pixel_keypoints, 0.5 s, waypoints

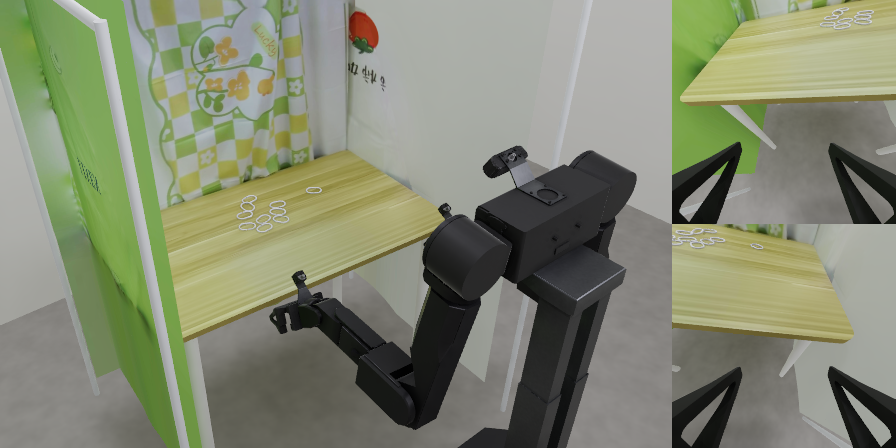R 309 41 2008, -43 4 90, 80 -45 40, 99. L -122 229 1742, -59 10 80, 78 -22 59, 99. Base. Camera 1216, 0 -83 -56

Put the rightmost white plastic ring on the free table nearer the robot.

R627519500 L479632500472621500434642500 B525501500
